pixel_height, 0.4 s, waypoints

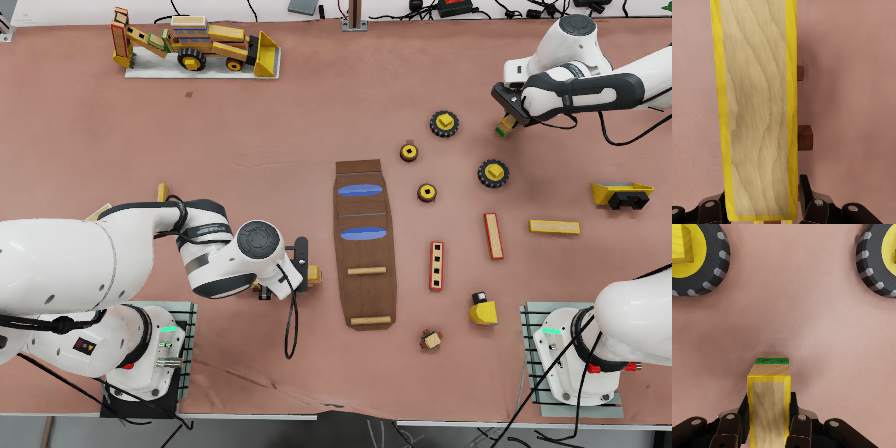R 475 1006 639, 1 100 1, -59 0 81, 32. L -197 993 191, -13 99 1, 1 1 -100, 53. Camera 1057, -2 95 31, 100 3 0

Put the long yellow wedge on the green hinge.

R512119050500500500468 L268279044499499500501
